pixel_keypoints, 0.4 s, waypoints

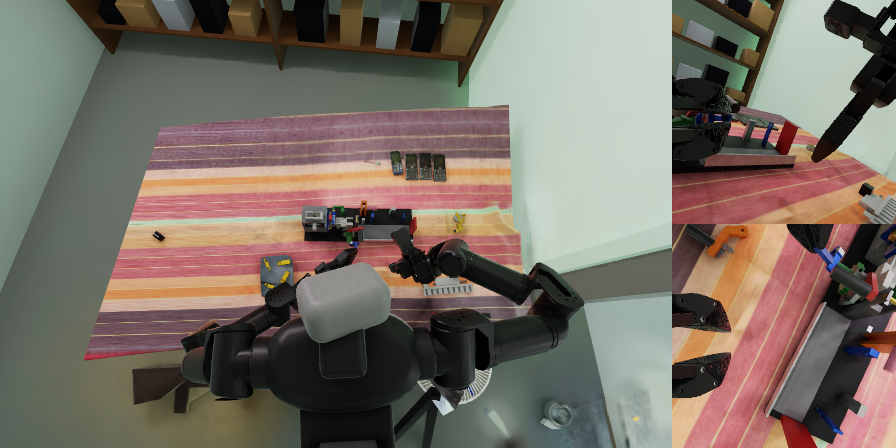R 224 145 1197, -12 7 99, 89 -45 13, 23. L 68 100 1192, 76 -59 28, 17 59 79, 6. Camera 1286, -2 -30 -96

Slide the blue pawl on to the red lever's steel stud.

R571561500554563499566553501 L495574520518540501518538507
